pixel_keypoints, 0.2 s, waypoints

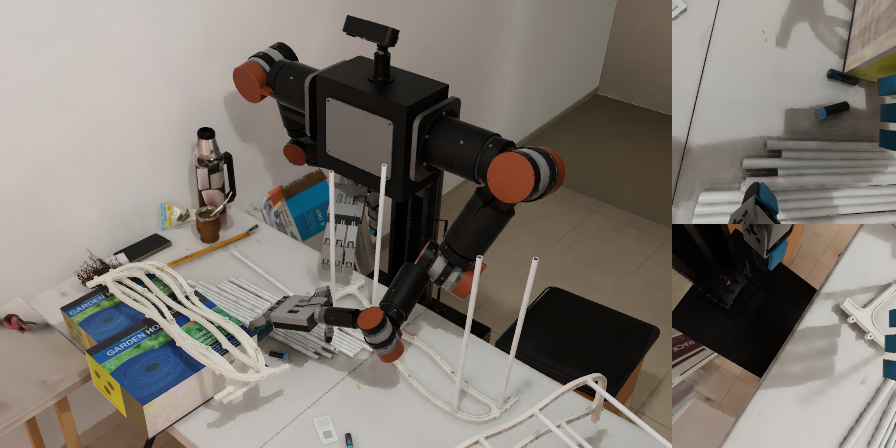R 72 52 2190, 9 67 73, 71 -56 43, 142, tips -102 -34 149, -166 -203 125, -134 -219 125, -105 -236 124. L -77 301 1897, 18 88 44, -98 15 11, 140, tips -104 37 147, -154 200 130, -125 218 128, -93 232 128. Camera 1380, 0 -83 -56

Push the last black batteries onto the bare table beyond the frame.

R521485500506548501541504499t500500500i500500500m500499500r500500500 L461622501440685502503672501t500500500i500500500m500500500r500500500
